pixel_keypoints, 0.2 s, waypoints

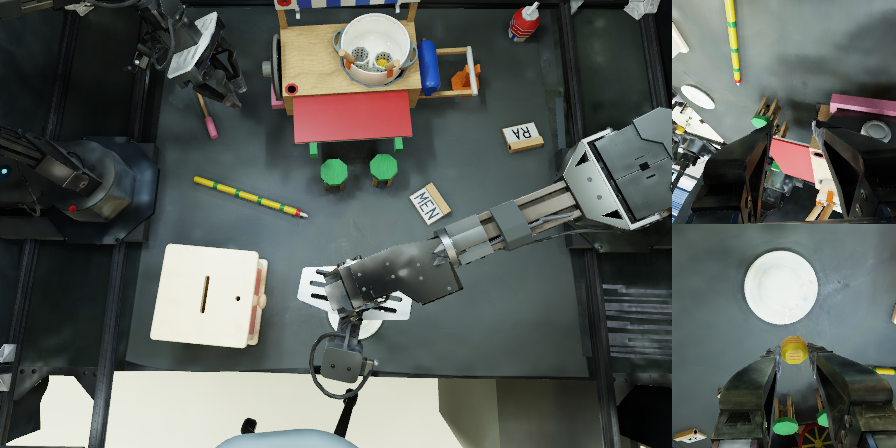R 28 106 689, 2 22 98, -98 -18 6, 22. L -165 -217 749, 41 56 72, 11 -81 57, 34. Camera 818, -1 -22 -97

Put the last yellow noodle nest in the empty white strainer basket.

R522565450528584459508577458 L358248506405318508398349516
